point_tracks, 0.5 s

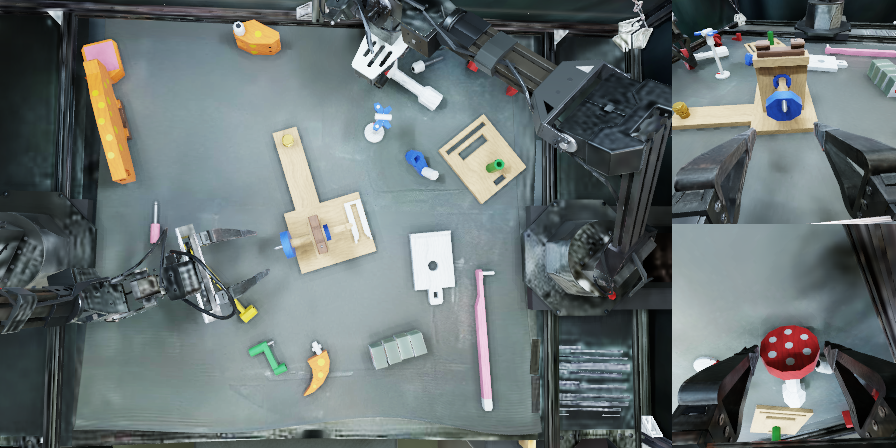R 94 -278 843, 5 14 99, 59 -80 8, 63. L -128 47 762, 91 -28 31, 31 95 -2, 57. Camera 846, 6 -5 -100
0: (393.5, 31.5, 0.725)
1: (375.4, 86.0, 0.840)
2: (402.4, 50.2, 0.847)
10: (181.4, 277.1, 0.724)
11: (263.7, 276.3, 0.761)
12: (249.3, 230.7, 0.763)

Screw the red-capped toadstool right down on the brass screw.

0: (389.5, 29.5, 0.720)
1: (372.1, 83.6, 0.836)
2: (398.1, 49.0, 0.842)
10: (181.4, 277.1, 0.724)
11: (263.9, 276.4, 0.761)
12: (249.4, 230.5, 0.762)
